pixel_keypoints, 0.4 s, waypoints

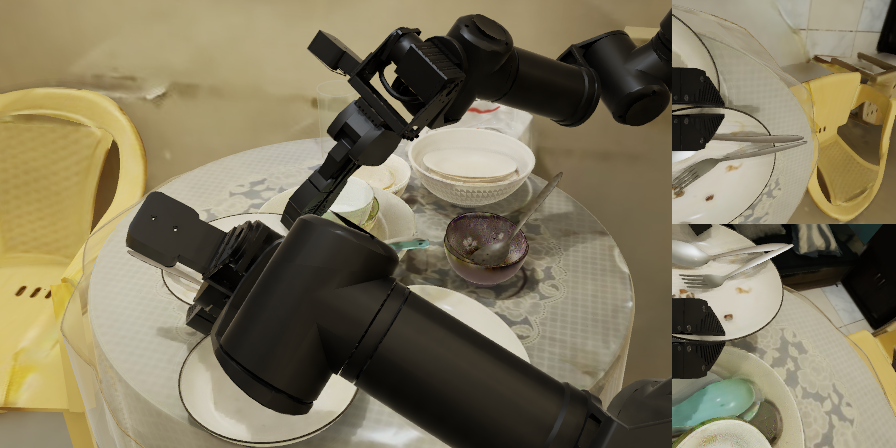R -52 -3 948, -61 72 33, 46 -2 89, 5. L -143 91 807, -40 30 87, 39 -80 45, 7. Camera 630, -1 -84 -54

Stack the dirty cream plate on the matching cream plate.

R533455441468568441476565437 L426692415388709421381736423
